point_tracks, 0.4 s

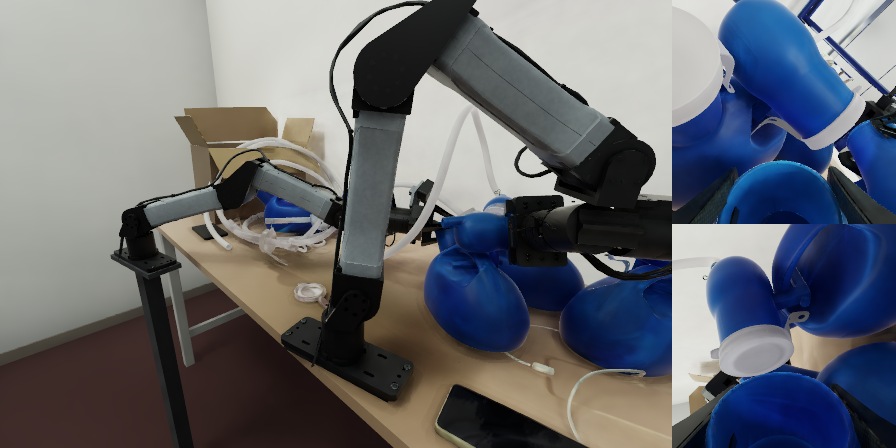R 303 15 519, 11 5 99, 2 100 -6, 53. L 249 9 639, 93 15 -32, -23 -45 -86, 51. Camera 333, 0 -95 -30
0: (554.7, 230.1, 0.400)
1: (511.4, 211.4, 0.521)
2: (513.7, 253.8, 0.517)
10: (396.8, 219.9, 0.678)
11: (455.4, 220.4, 0.608)
12: (451.7, 235.1, 0.670)

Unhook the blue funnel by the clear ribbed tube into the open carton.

0: (585.2, 237.0, 0.389)
1: (542.4, 228.7, 0.507)
2: (543.0, 248.1, 0.505)
10: (396.1, 220.0, 0.677)
11: (453.4, 225.4, 0.622)
12: (452.1, 231.7, 0.649)
